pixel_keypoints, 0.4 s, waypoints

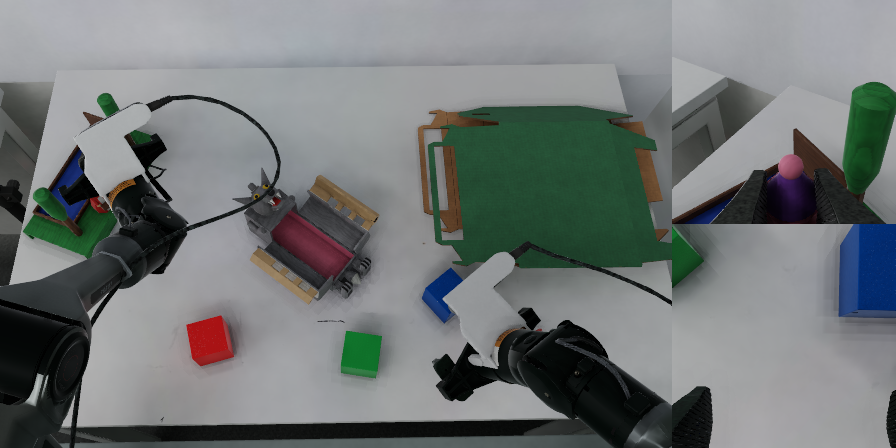R 163 159 763, -22 13 97, 77 -58 26, 75. L -332 -111 840, -56 -57 61, 81 -53 25, 23. Camera 850, -1 -42 -91

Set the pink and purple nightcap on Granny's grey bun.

R675698500599725499655649500 L294447513272376510259386517
